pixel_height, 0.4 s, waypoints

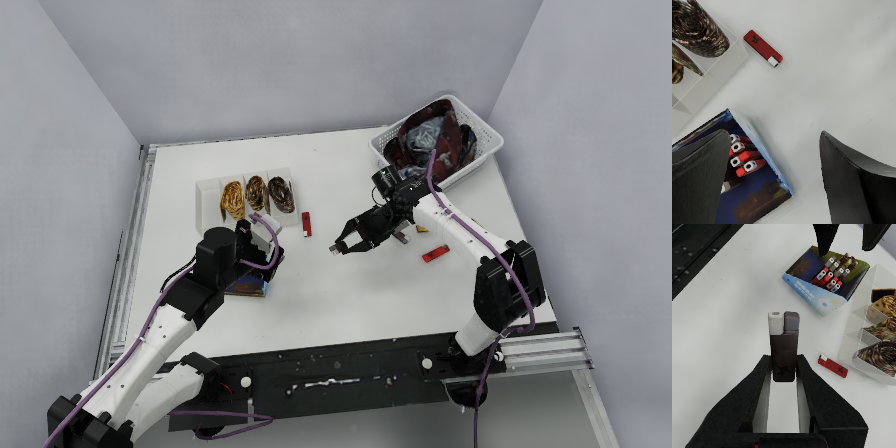R 8 816 396, -60 80 -5, -52 -34 78, 23. L -165 798 378, 50 47 72, 79 9 -61, 66. Camera 987, -1 87 48, 100 2 0

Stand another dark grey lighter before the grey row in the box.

R319239180483500518489 L301244240528549503499
